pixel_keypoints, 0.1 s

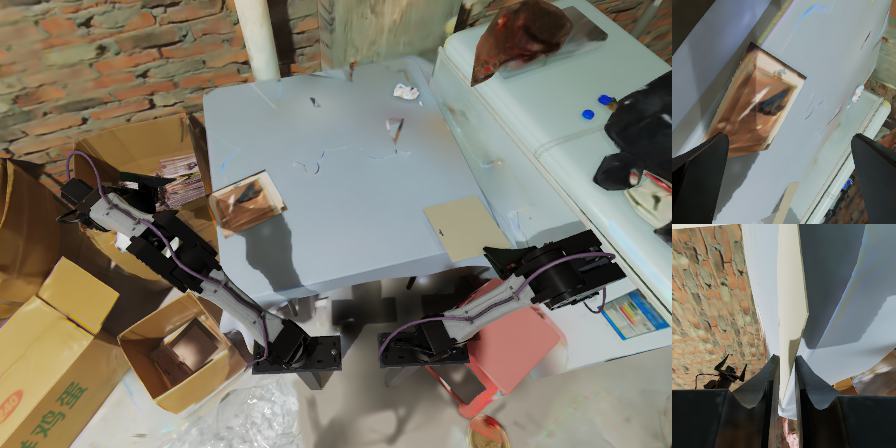R 400 72 980, -43 -64 64, 15 65 75, 10. L -431 -73 983, 21 -37 91, 12 -91 -40, 85. Camera 1639, -2 -48 -88

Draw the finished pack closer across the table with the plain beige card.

R682596512648539507646552512 L305482500335428498337488502
